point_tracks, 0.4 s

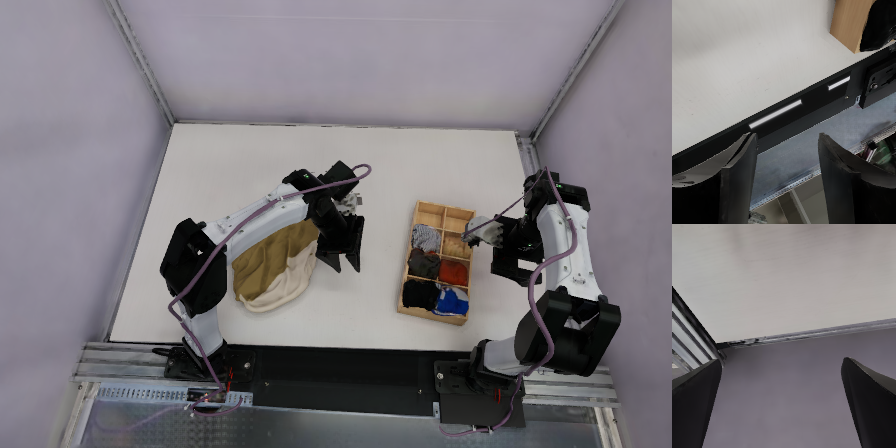R 414 89 889, 0 51 86, 23 -84 49, 87. L 29 87 907, 43 54 72, 88 -7 -47, 41. Camera 973, 0 -50 -87
0: (546.9, 238.2, 0.785)
1: (522.3, 285.9, 0.863)
2: (522.6, 243.2, 0.915)
10: (325.0, 234.9, 0.820)
11: (361.0, 262.2, 0.893)
12: (337.1, 262.8, 0.921)

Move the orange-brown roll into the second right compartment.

done
